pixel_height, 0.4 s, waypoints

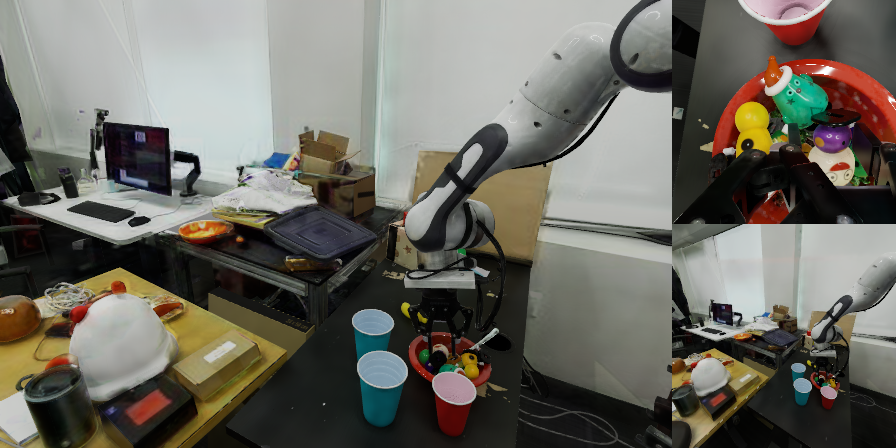R 236 534 631, 5 91 -40, -93 19 31, 44. Camera 618, 0 36 93, 100 -1 0

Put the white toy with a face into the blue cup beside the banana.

R440354071502501501499
